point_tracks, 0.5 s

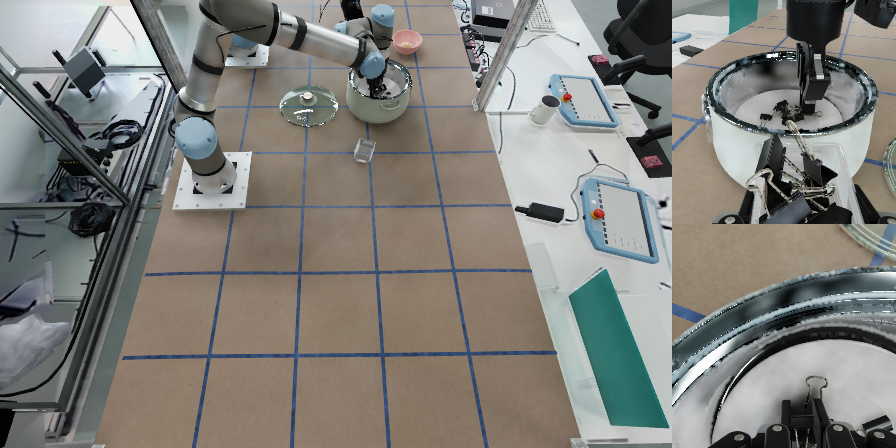R 146 -499 1346, 0 49 87, -38 -81 45, 18. L 103 -728 1391, 27 96 -1, -95 27 -14, 64. Camera 1015, 0 -48 -88
0: (376.6, 68.9, 1.241)
1: (375.7, 99.1, 1.338)
2: (371.5, 92.9, 1.355)
10: (353.4, 14.9, 1.392)
11: (351.6, 45.4, 1.385)
12: (371.3, 41.4, 1.397)

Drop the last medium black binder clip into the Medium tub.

0: (379.6, 60.1, 1.229)
1: (377.8, 89.7, 1.330)
2: (374.6, 86.7, 1.338)
10: (353.3, 15.0, 1.392)
11: (356.3, 44.5, 1.388)
12: (366.7, 42.3, 1.394)
